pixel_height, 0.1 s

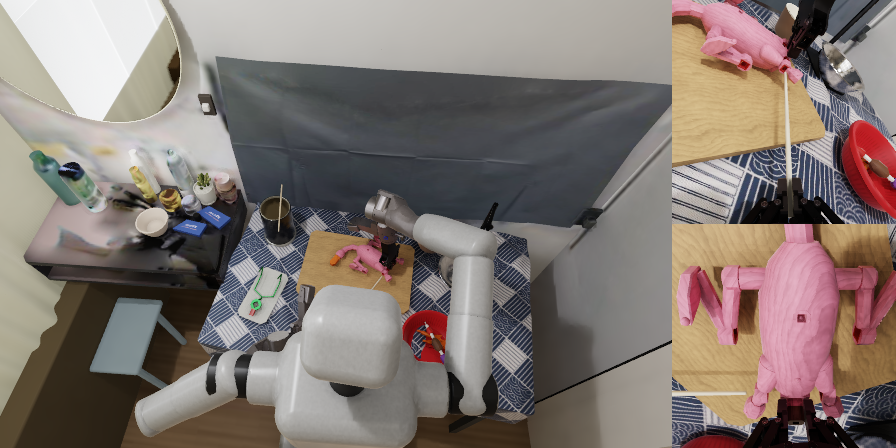R 184 1168 629, 19 97 -15, 61 0 79, 15. L 44 1183 458, 77 37 51, 62 -62 -48, 4. Camera 1243, 0 83 56, 100 0 0

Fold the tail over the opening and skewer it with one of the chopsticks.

R391264075500500500485 L352313060500499500496
